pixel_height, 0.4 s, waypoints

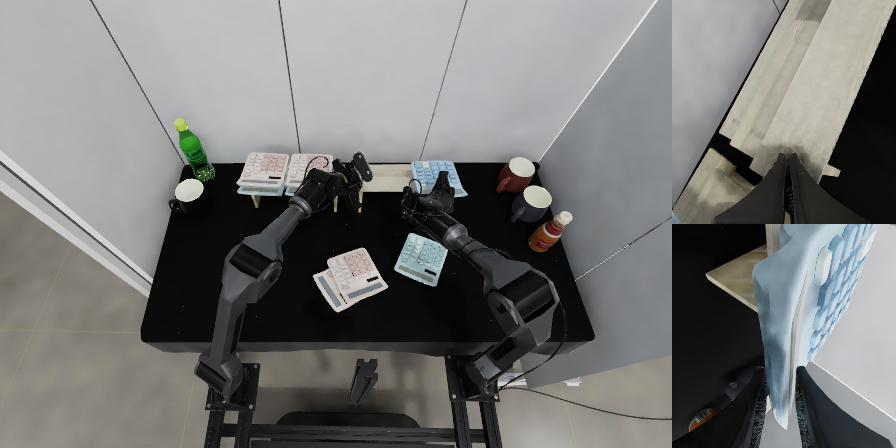R 290 809 556, 46 60 66, 0 -74 67, 17. L 56 853 624, 42 74 53, 43 35 -83, 0. Camera 985, -1 87 50, 100 1 0

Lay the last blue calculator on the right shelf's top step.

R446192173500506497483 L357187119496500502500
